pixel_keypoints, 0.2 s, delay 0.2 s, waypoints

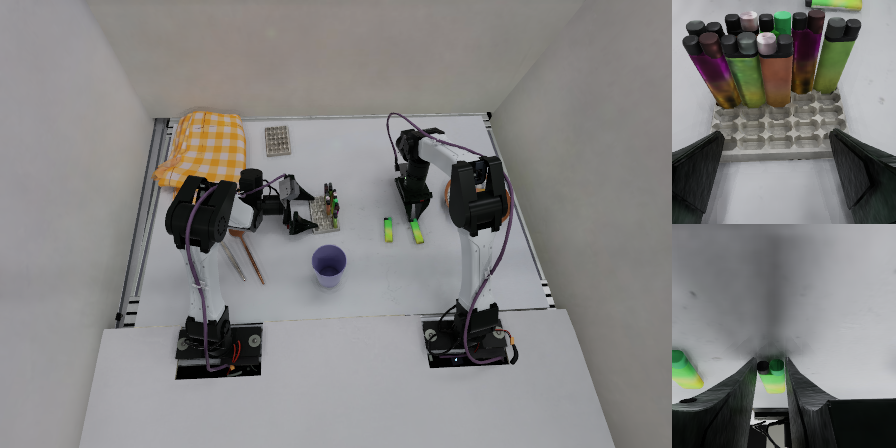R 226 -26 1038, 1 63 78, 99 -12 9, 22. L -69 -40 1025, 97 -4 23, 14 88 -46, 90. Camera 917, 2 -47 -88

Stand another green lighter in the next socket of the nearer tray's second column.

R588424443575471449584470448 L436485504479506509474461506
